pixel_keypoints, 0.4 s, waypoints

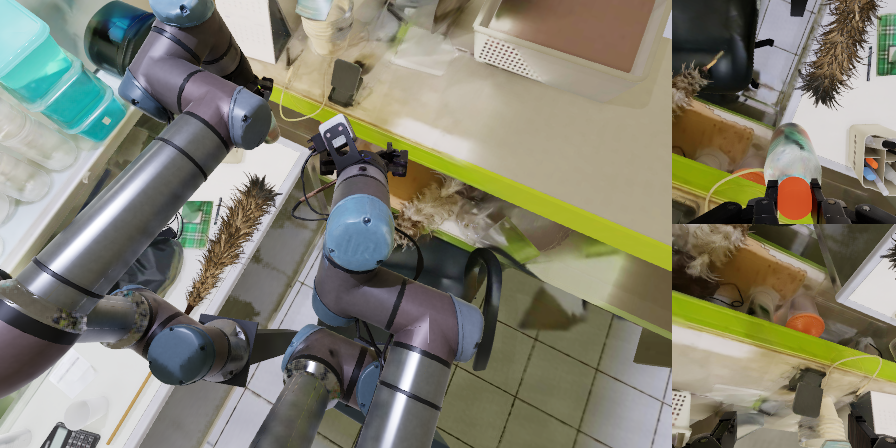R 52 -144 637, 8 -53 85, -100 -3 8, 87. L -185 -277 767, 10 10 99, -99 -10 11, 28. Camera 1077, -7 -29 -95

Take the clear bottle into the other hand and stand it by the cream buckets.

R462426664491370616441375610 L406244437423294445432295449
